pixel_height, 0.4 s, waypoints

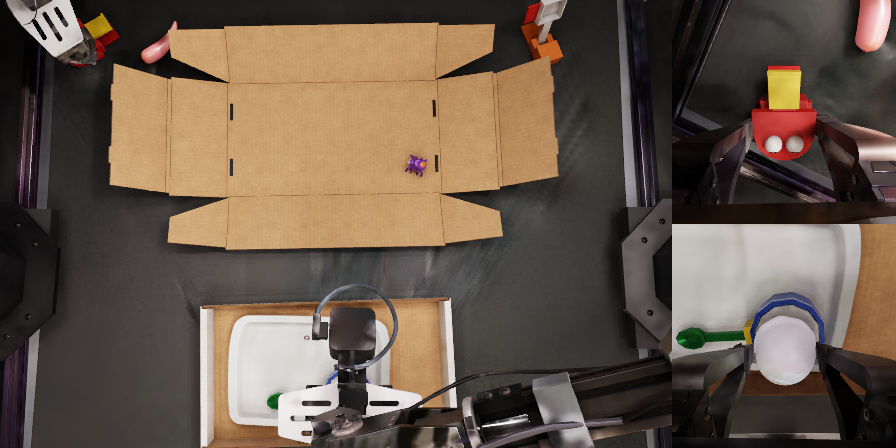R 14 660 -140, -2 100 0, 100 2 1, 45. L -360 695 340, 0 100 0, 54 0 -84, 50. Camera 717, 0 99 12, 100 0 0

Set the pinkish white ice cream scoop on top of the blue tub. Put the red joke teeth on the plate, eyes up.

R349399054500500499455 L079040022500500500457
